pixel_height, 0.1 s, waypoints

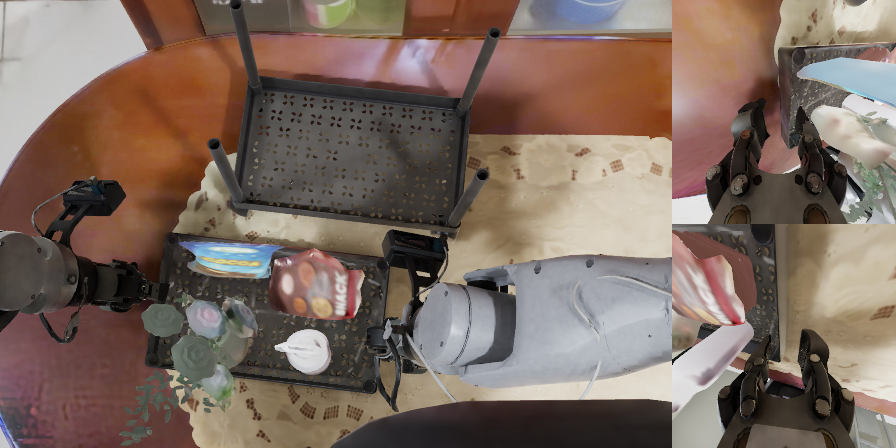R 64 1060 80, -31 95 1, 95 31 -10, 37. L -232 1060 149, 46 89 5, 88 -46 -11, 36. Camera 1094, 0 98 21, 100 0 0

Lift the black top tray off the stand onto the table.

R395352087502501501499 L122286080499501500501
